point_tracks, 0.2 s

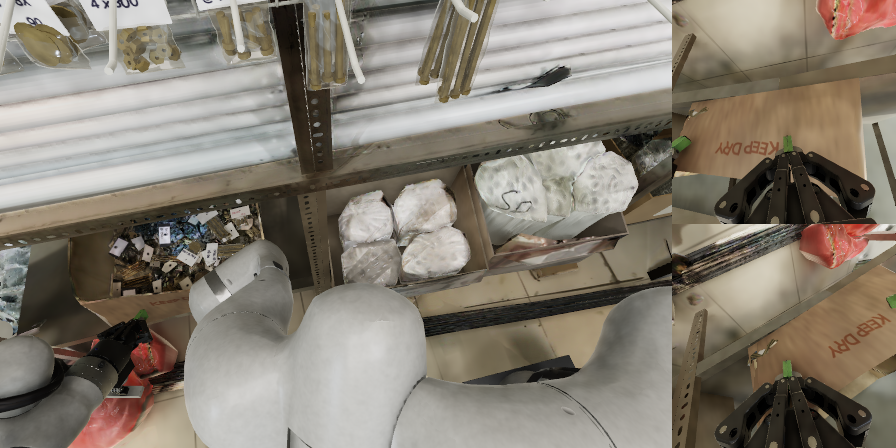R -246 182 899, -35 -6 94, -92 -14 -35, 0. L -475 226 876, 6 -43 90, -99 9 10, 0. Camera 1002, 0 -44 -90
0: (243.5, 309.7, 0.787)
1: (242.5, 296.3, 0.903)
2: (234.4, 295.7, 0.896)
10: (112.3, 353.0, 0.768)
11: (138.7, 316.2, 0.877)
12: (146.5, 315.7, 0.874)

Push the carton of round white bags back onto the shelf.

0: (243.4, 309.4, 0.787)
1: (242.4, 296.1, 0.903)
2: (234.3, 295.6, 0.896)
10: (112.3, 353.0, 0.768)
11: (131.1, 316.7, 0.879)
12: (154.1, 315.2, 0.872)
